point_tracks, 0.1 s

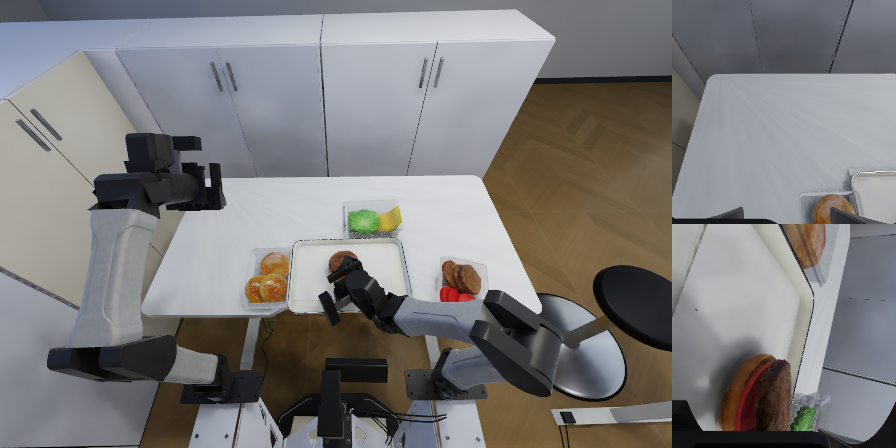R 42 124 813, -46 -30 83, -27 -85 -46, 54. L -311 -49 661, 1 -18 98, 100 -1 -2, 74. Camera 788, -2 -62 -78
0: (373.3, 285.0, 0.713)
1: (353.1, 274.8, 0.830)
2: (347.0, 255.6, 0.796)
10: (179.7, 210.3, 0.543)
11: (227.4, 203.5, 0.660)
12: (189.1, 203.9, 0.661)

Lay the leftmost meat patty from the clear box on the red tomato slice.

0: (381.4, 290.6, 0.695)
1: (359.4, 279.1, 0.812)
2: (353.7, 259.8, 0.778)
10: (179.7, 210.2, 0.543)
11: (227.4, 203.5, 0.660)
12: (189.1, 203.9, 0.661)
